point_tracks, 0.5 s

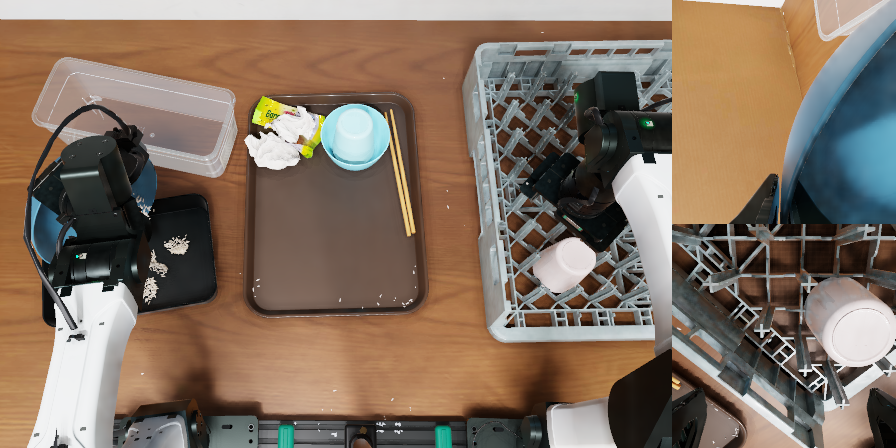R 307 -12 771, 7 27 96, 71 66 -24, 79. L -361 -65 721, -70 -40 59, 35 52 78, 4. Camera 907, -1 -33 -94
0: (592.5, 186.0, 0.656)
1: (531.3, 192.2, 0.783)
2: (589.9, 239.7, 0.759)
10: (97.2, 210.1, 0.651)
11: (61.5, 179.1, 0.731)
12: (47.7, 168.2, 0.712)

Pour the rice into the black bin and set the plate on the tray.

0: (592.6, 185.9, 0.656)
1: (531.3, 192.1, 0.783)
2: (590.0, 239.6, 0.759)
10: (152.7, 259.3, 0.682)
11: (88.2, 213.2, 0.725)
12: (80.7, 206.6, 0.707)
